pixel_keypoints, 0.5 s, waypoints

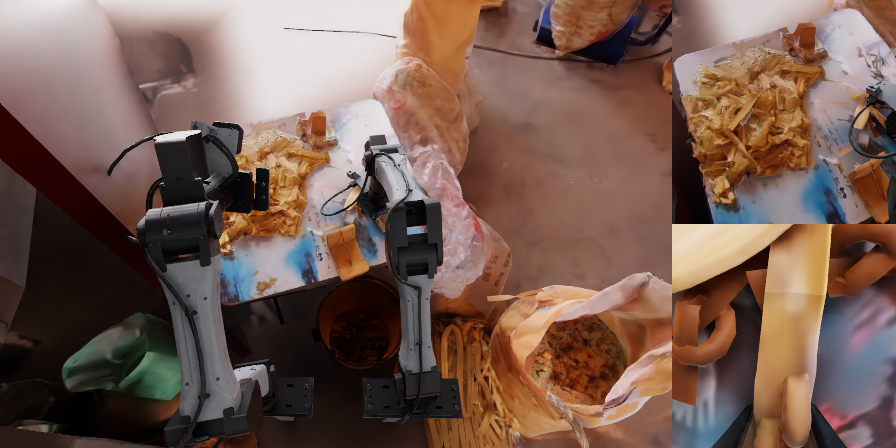R 110 -26 1109, 1 48 88, 81 -52 28, 23. L -172 -83 702, 8 -37 92, 99 10 -5, 98. Camera 974, 0 -48 -88

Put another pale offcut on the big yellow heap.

R538424403526459424538448420 L374461500
